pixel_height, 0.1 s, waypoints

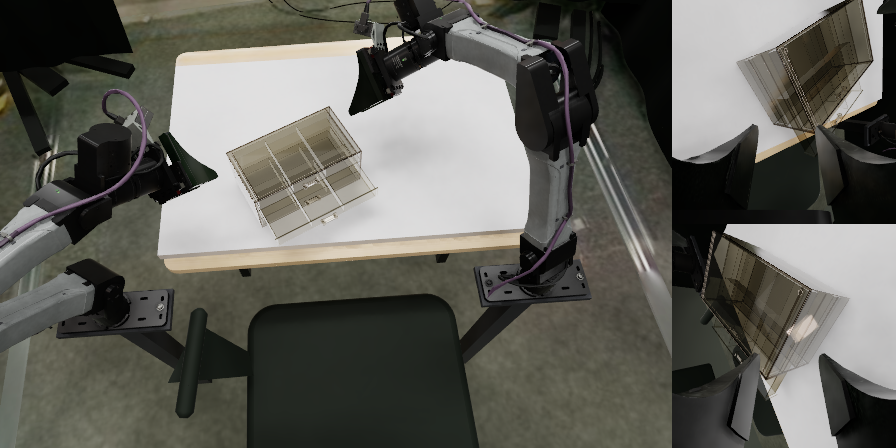R 38 780 656, -83 54 -9, 36 66 66, 56. L -257 773 485, 51 54 67, 75 -66 -5, 55. Camera 921, -1 89 45, 100 1 0

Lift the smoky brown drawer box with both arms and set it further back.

R358106143499498502499 L201176151501500499499
